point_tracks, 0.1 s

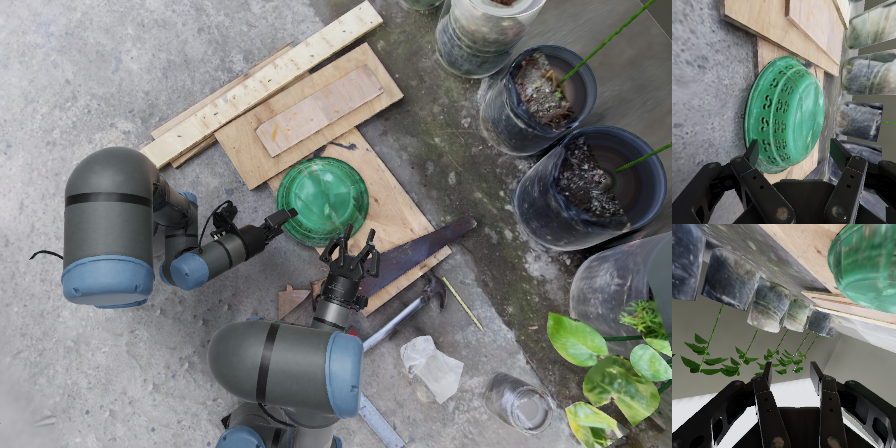R 56 15 994, 33 -92 21, -88 -22 42, 50. L -121 -10 1131, 63 -38 68, 48 -49 -73, 88. Camera 1202, 0 -17 -99
0: (343.7, 280.9, 0.968)
1: (375.2, 234.2, 0.979)
2: (347.0, 227.2, 1.008)
10: (253.4, 239.0, 1.050)
11: (297.6, 209.5, 1.092)
12: (280.8, 230.4, 1.170)

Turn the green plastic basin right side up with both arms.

0: (343.6, 280.9, 0.968)
1: (375.2, 234.2, 0.979)
2: (347.0, 227.2, 1.008)
10: (252.9, 238.9, 1.050)
11: (297.2, 209.6, 1.091)
12: (280.5, 230.5, 1.170)
